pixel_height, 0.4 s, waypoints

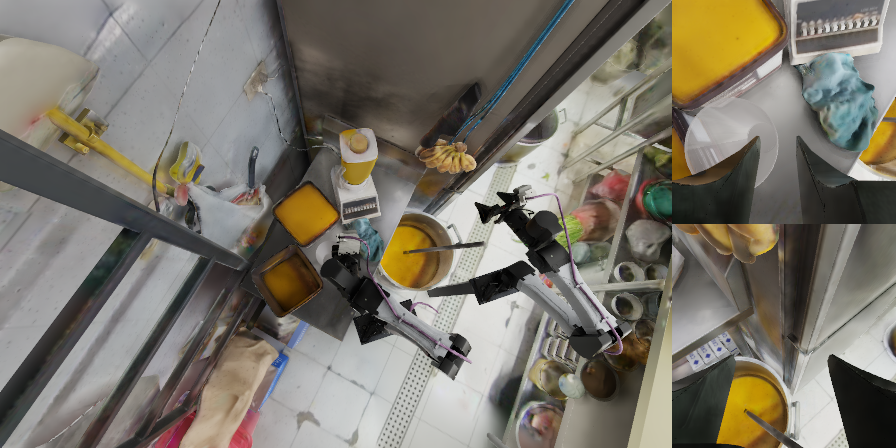R 501 943 341, -40 25 88, 91 0 41, 83. L 19 964 172, -10 57 81, 99 4 10, 31. Camera 1156, -1 96 26, 100 1 0

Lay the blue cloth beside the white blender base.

R489199213500500500501 L353240221490474495546
